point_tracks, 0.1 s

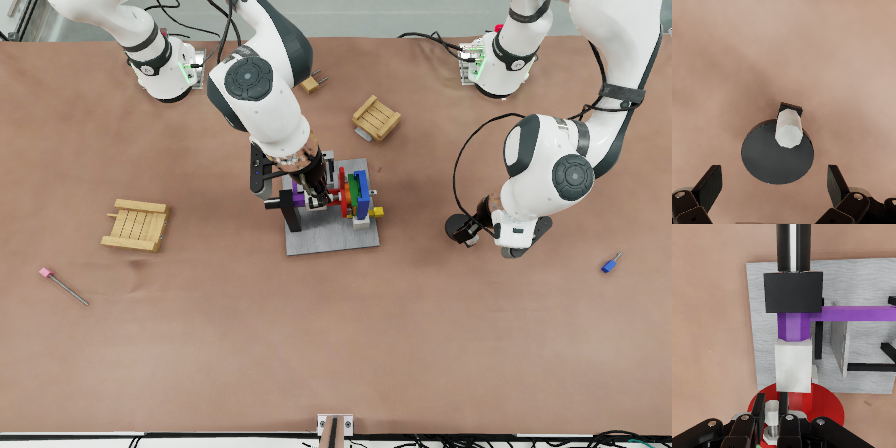R -24 -61 788, 25 39 89, -9 -90 42, 15. L 328 0 885, -10 22 97, -76 62 -21, 89. Camera 932, -2 -34 -94
0: (307.6, 167.8, 0.681)
1: (325.6, 203.5, 0.780)
2: (324.3, 189.6, 0.795)
10: (493.4, 212.2, 0.768)
11: (452.8, 237.7, 0.873)
12: (482.6, 210.8, 0.897)

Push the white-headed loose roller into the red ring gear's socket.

0: (312.7, 167.3, 0.681)
1: (329.9, 200.0, 0.783)
2: (329.1, 192.1, 0.792)
10: (493.3, 212.2, 0.769)
11: (452.9, 237.7, 0.874)
12: (482.5, 210.9, 0.897)
